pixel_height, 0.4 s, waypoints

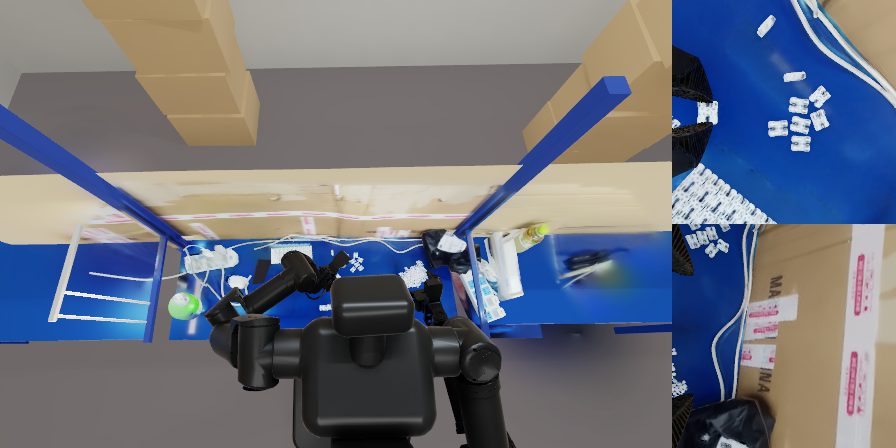R 271 1207 254, -14 59 79, 98 1 17, 95. L -7 1346 260, 26 94 23, 68 -1 -74, 19. Camera 1390, -1 94 34, 100 1 0

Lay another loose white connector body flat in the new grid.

L318299043500561501494
